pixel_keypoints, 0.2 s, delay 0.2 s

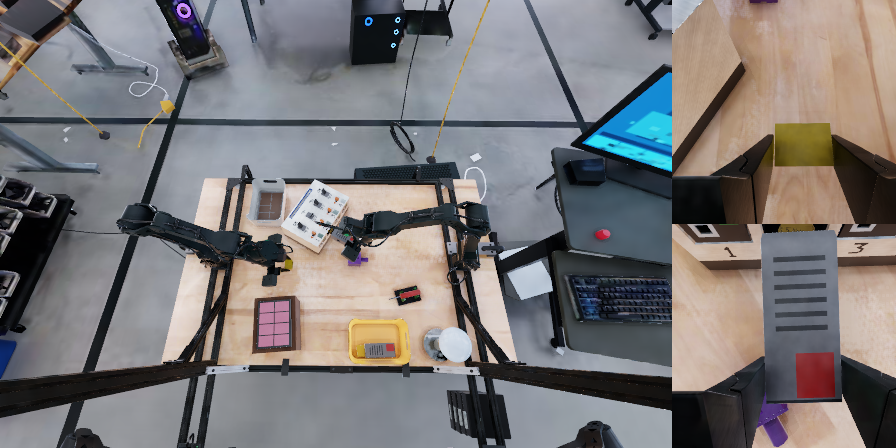R 64 66 1043, -30 23 93, 49 -79 36, 44. L -176 147 1001, 60 33 73, -2 92 -40, 35. Camera 1054, 0 -40 -91

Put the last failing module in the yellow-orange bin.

R535520496518537499524521494 L426548500451568503453553497
